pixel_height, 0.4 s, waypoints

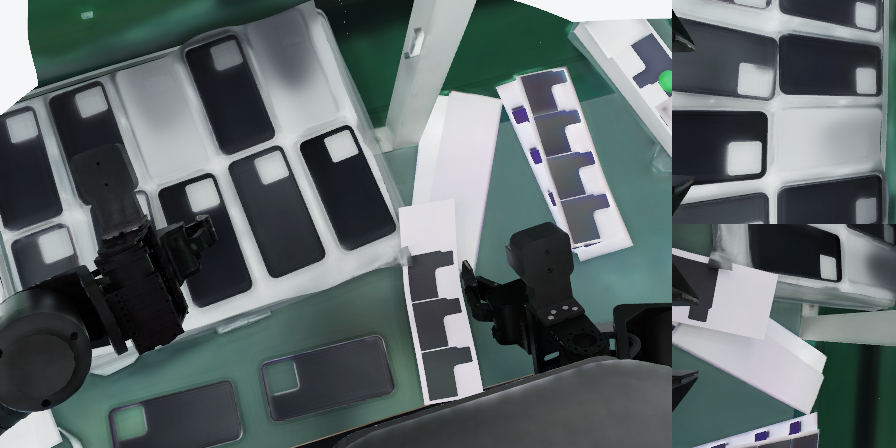R 190 755 123, -20 76 62, 95 -1 32, 50. L -207 734 152, -16 90 42, 93 0 35, 88. Camera 865, 0 97 23, 100 0 0

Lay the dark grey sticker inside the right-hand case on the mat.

R565324076493503498498 L125250157505500502500
